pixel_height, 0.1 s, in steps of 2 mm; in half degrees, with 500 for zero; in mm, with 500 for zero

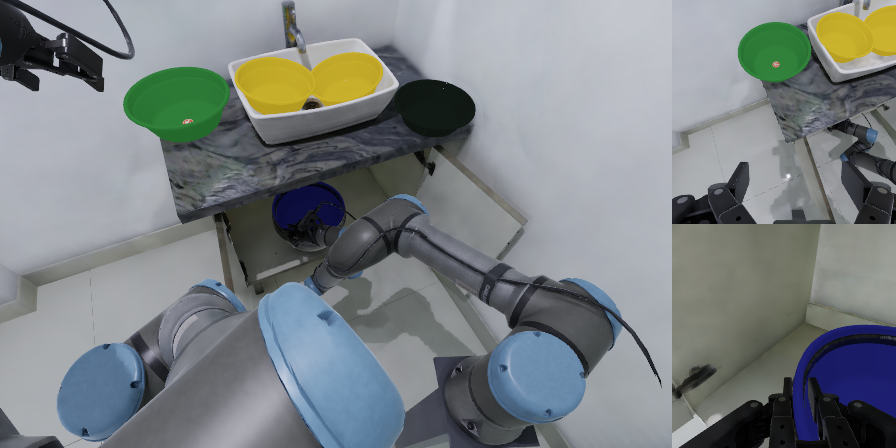R -151 1134 779, -76 45 47, 50 -7 86, 19. L -383 318 468, -3 87 49, 100 1 4, 88. Camera 1555, 2 82 58, 100 -3 0

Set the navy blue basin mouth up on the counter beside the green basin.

R289224223497500500481
